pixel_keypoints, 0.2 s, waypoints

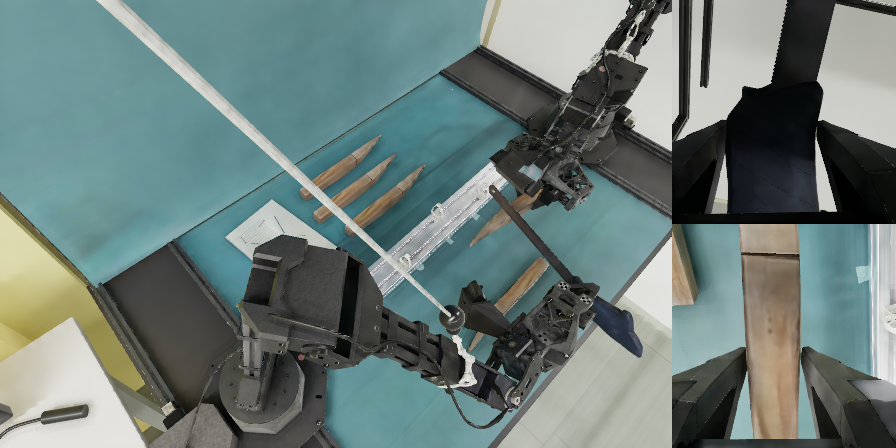R 354 -46 802, -2 57 82, -56 -69 46, 27. L 362 109 637, 76 -49 42, -7 -71 -70, 45. Camera 792, 0 -56 -83

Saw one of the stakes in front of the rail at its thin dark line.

R721390495696465503687454487 L718662521763583545759595495
